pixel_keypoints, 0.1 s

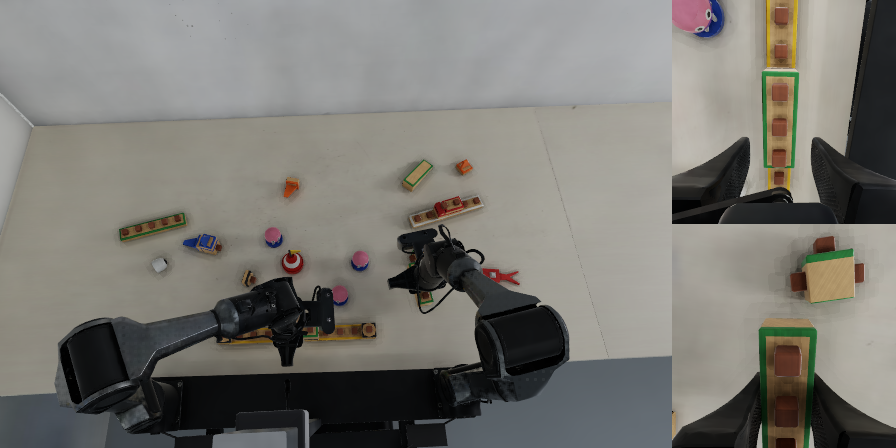R 190 134 989, -1 35 94, 98 -19 8, 31. L -91 210 894, 0 39 92, 4 92 -39, 46. Camera 1013, 1 -40 -92

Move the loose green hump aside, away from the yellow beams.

R622579492603600495611598491 L449636500456680499456627501
